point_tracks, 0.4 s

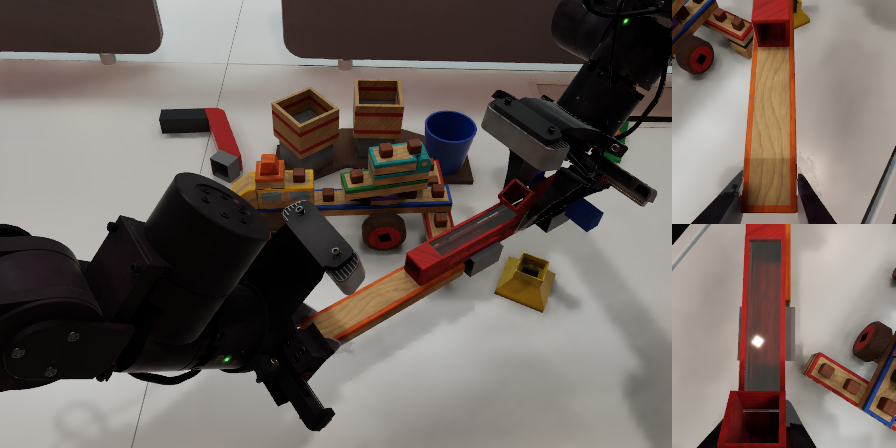R 176 -13 549, -46 79 40, -56 -61 56, 24. L -16 91 476, 57 19 80, 55 63 -54, 31. Camera 533, 2 -68 -74
0: (599.6, 100.6, 0.501)
1: (536.2, 224.2, 0.537)
2: (502.4, 196.8, 0.562)
10: (210.3, 327.0, 0.380)
11: (334.3, 356.5, 0.463)
12: (301.4, 311.2, 0.490)

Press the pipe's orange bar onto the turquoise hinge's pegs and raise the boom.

0: (599.4, 100.4, 0.501)
1: (526.6, 216.5, 0.544)
2: (511.3, 204.1, 0.555)
10: (224.7, 320.4, 0.384)
11: (335.3, 335.9, 0.475)
12: (322.2, 318.4, 0.485)
